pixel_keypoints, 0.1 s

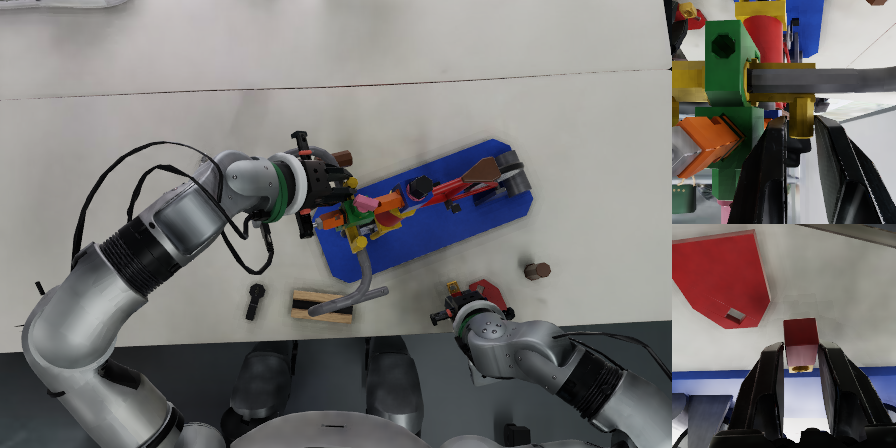R 176 108 815, -5 -21 98, -95 33 2, 16. L 13 -47 659, 69 -7 72, -27 -95 16, 12. Camera 862, -1 -15 -99

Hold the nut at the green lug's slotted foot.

R677654476656610482643617482 L432445500508430498514453501
